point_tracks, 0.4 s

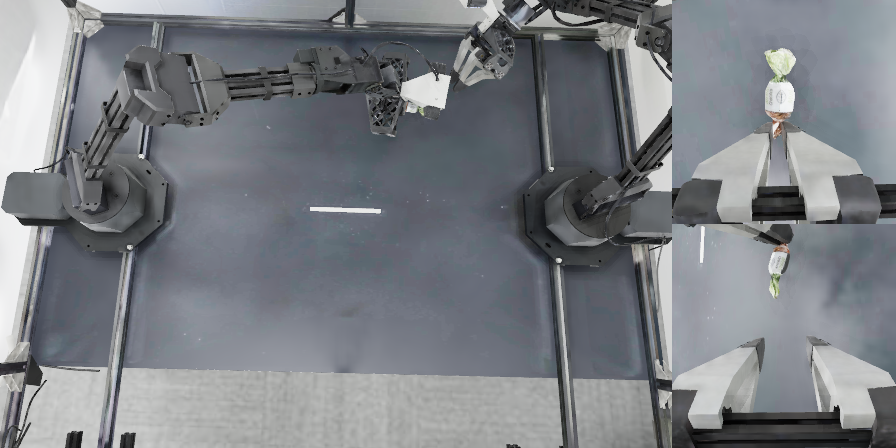R 240 -285 893, -58 60 55, -3 -69 72, 31. L 126 -248 919, 37 -1 93, -18 98 8, 7. Camera 899, 1 -22 -98
0: (503.0, 32.1, 0.828)
1: (458.7, 88.1, 0.875)
2: (452.9, 76.4, 0.912)
10: (380.8, 87.6, 0.807)
11: (395.6, 110.3, 0.920)
12: (398.1, 97.4, 0.918)

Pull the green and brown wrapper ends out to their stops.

0: (494.4, 33.4, 0.832)
1: (451.2, 89.2, 0.878)
2: (445.7, 78.0, 0.915)
10: (390.3, 89.4, 0.804)
11: (407.1, 102.4, 0.914)
12: (409.2, 92.4, 0.909)
